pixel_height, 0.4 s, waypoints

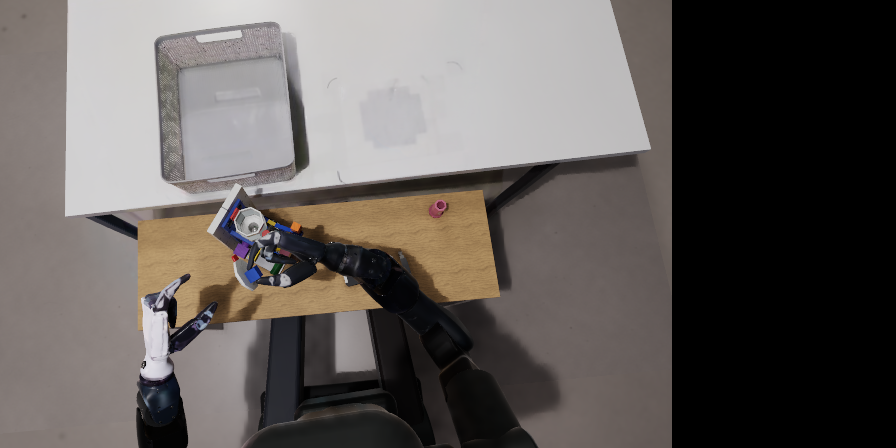R -140 793 98, -54 -60 -59, -54 -29 79, 18, tips -54 91 159, -59 132 171, -48 91 112, -66 101 104, -85 106 97. L -235 821 68, 74 6 66, -44 -71 55, 65, tips -5 81 164, -6 165 170, 13 109 112, 26 107 111, 47 108 113. Camera 1061, -1 97 22, 100 1 0

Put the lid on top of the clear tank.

R235277249521483477482t500500500m500500500 L173291194477506482506t500501500m500500500
